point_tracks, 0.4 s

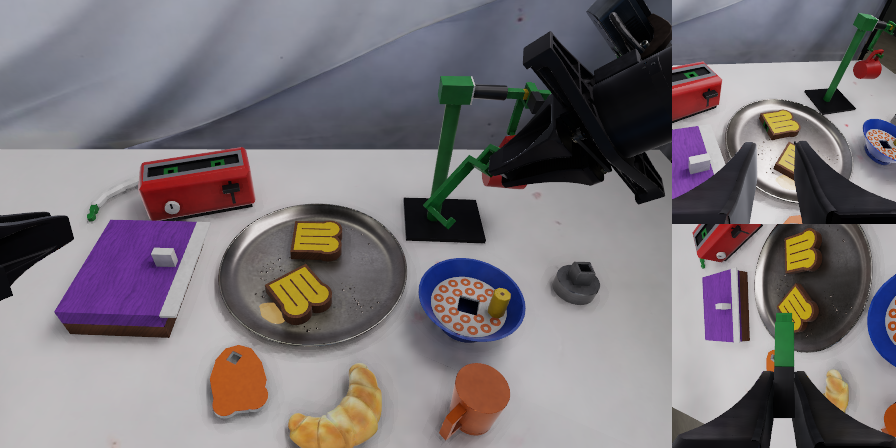R 147 -50 379, -63 31 72, 73 55 41, 9. L -237 4 366, 53 -31 79, 85 14 -52, 20. Camera 497, -1 -73 -68
0: (680.3, 90.0, 0.293)
1: (501.8, 153.7, 0.373)
2: (522.1, 174.8, 0.385)
10: (-166.3, 293.8, 0.271)
11: (55.6, 232.8, 0.355)
12: (30.0, 225.7, 0.376)

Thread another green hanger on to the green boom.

0: (786.5, 35.7, 0.310)
1: (619.1, 107.3, 0.419)
2: (635.6, 115.0, 0.424)
10: (-164.5, 299.4, 0.274)
11: (54.7, 237.3, 0.359)
12: (28.6, 230.6, 0.380)
